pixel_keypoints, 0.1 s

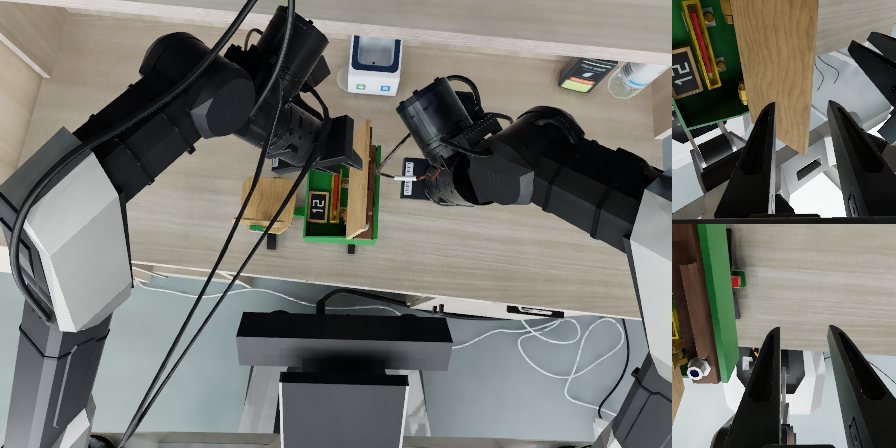R 130 -55 634, -2 -5 100, 100 7 3, 27. L 12 -73 593, 57 22 79, 82 -8 -57, 29. Camera 830, 0 -23 -97

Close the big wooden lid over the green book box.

R621434500577438500615441500 L459368528533416526504423521
